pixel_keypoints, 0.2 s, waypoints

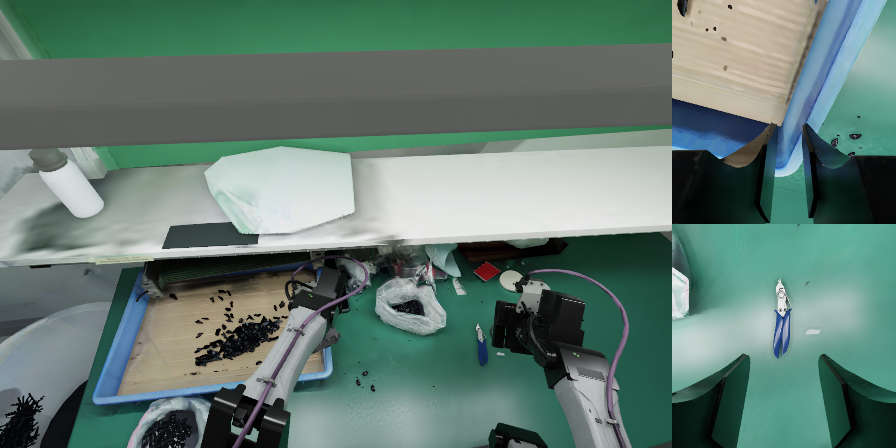R 402 258 739, 10 0 100, 99 10 -10, 57. L -41 300 774, -12 45 88, 91 -30 28, 20. Camera 866, 0 -68 -73

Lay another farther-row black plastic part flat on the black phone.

R695694500650659500688665500 L468668478475668486457682481
